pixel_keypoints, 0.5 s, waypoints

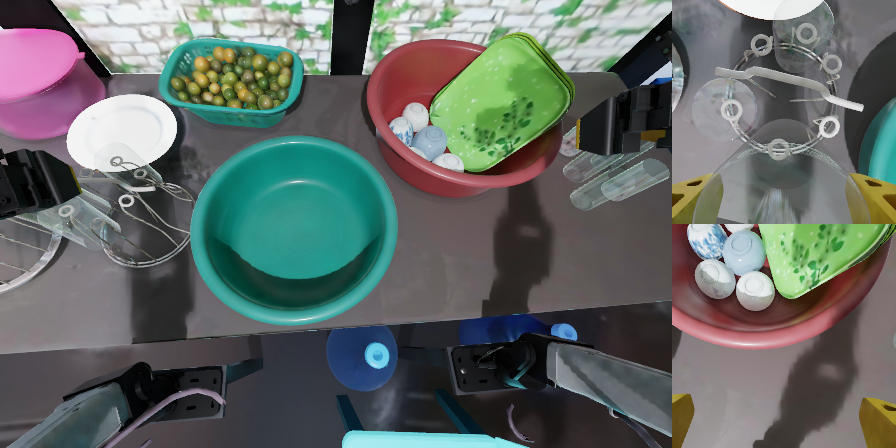R 358 -115 346, -7 -11 99, 100 -7 6, 85. L -370 -36 337, -14 -6 99, 94 -31 11, 62. Camera 570, 4 -40 -92

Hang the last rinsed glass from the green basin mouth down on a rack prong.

R896322515738372511818366510 L104449513233446506176471511
